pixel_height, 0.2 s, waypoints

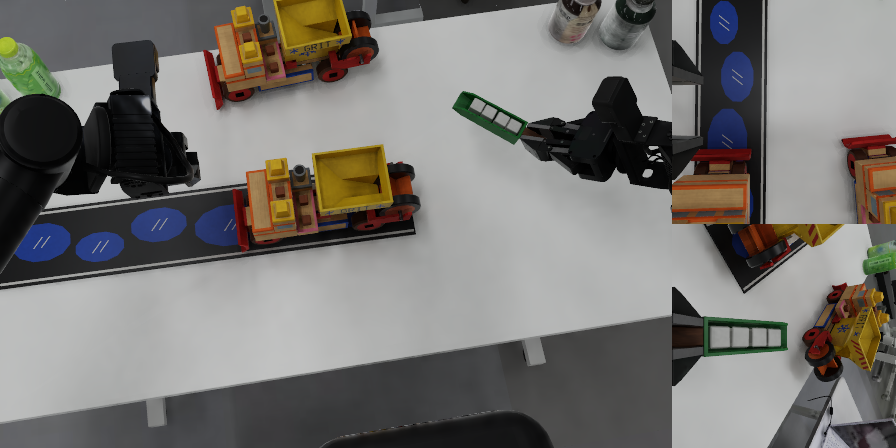R 291 975 449, -70 58 41, 51 1 86, 16. L -219 899 356, -3 98 18, 99 1 14, 40. Camera 1113, 0 95 31, 100 0 0

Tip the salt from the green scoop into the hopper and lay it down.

R522139150500485500484 L170178214500500500501
